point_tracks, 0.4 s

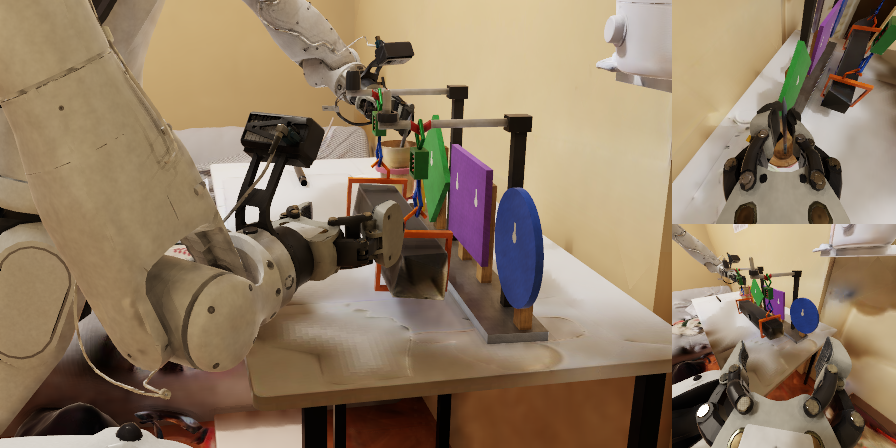R 20 -7 809, 55 -31 77, 83 15 -53, 100. L 127 -182 1503, 55 55 -63, -81 16 -56, 6. Camera 445, 0 -96 -29
0: (283.3, 259.2, 0.716)
1: (306.5, 208.9, 0.841)
2: (409.0, 226.0, 0.777)
10: (367.7, 95.7, 1.579)
11: (399.7, 125.8, 1.496)
12: (410.4, 124.4, 1.511)

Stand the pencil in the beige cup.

0: (283.5, 259.2, 0.716)
1: (306.8, 208.9, 0.840)
2: (409.2, 225.9, 0.777)
10: (369.2, 98.3, 1.577)
11: (402.2, 130.3, 1.498)
12: (410.4, 129.2, 1.510)
